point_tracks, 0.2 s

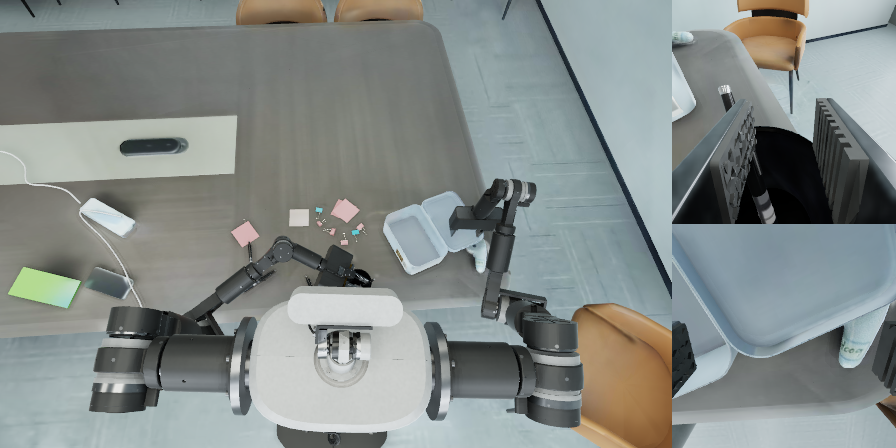R 432 28 1340, -2 44 90, 100 3 1, 80. L 83 193 1272, 86 46 22, -33 84 -44, 27. Camera 1345, 2 -46 -89
0: (477.6, 216.1, 1.232)
1: (450.5, 232.0, 1.339)
2: (480.3, 232.8, 1.341)
10: (329.3, 268.5, 1.245)
11: (359.8, 291.6, 1.261)
12: (364.3, 278.2, 1.282)

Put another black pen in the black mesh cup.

0: (477.6, 216.1, 1.232)
1: (450.5, 232.0, 1.340)
2: (480.3, 232.8, 1.341)
10: (329.3, 268.5, 1.245)
11: (359.8, 291.6, 1.262)
12: (364.3, 278.3, 1.282)
